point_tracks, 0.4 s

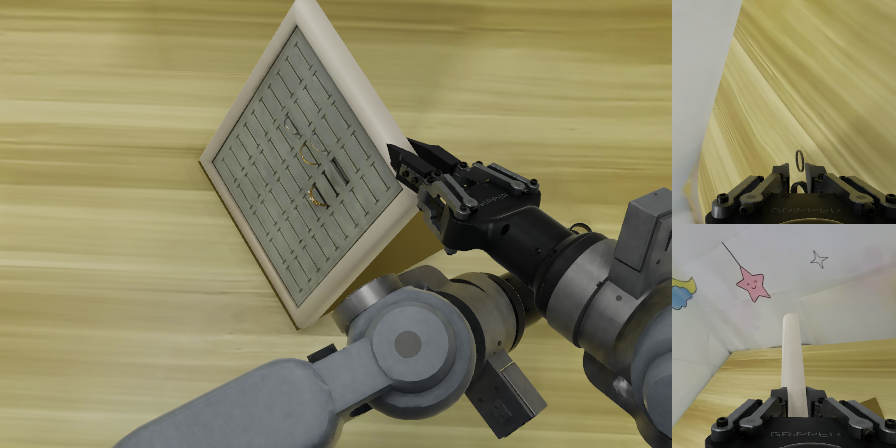R 48 -61 855, -64 -53 55, 75 -26 61, 16. L 239 37 1015, 65 -20 74, -54 56 63, 15. Camera 1000, 0 -30 -95
0: (508.9, 228.5, 0.789)
1: (381.0, 151.2, 0.844)
2: (413.8, 141.4, 0.866)
10: (525.9, 296.1, 0.927)
11: (580.3, 274.2, 1.026)
12: (606.3, 253.9, 1.004)

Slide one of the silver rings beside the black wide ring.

0: (508.8, 228.8, 0.789)
1: (388.3, 149.0, 0.849)
2: (406.5, 143.5, 0.861)
10: (504.1, 309.3, 0.912)
11: (562.0, 285.3, 1.010)
12: (588.4, 264.6, 0.988)
